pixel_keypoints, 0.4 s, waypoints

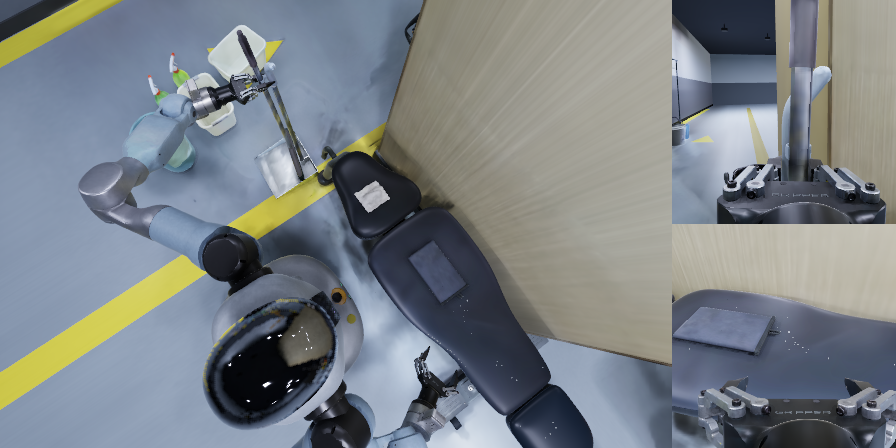R 332 413 1008, 52 -49 70, 76 65 -11, 104. L -207 -455 1022, 92 -37 11, 39 91 -15, 26. Camera 1634, 0 -20 -98

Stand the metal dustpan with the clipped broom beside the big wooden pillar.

L398304502441309498429264507
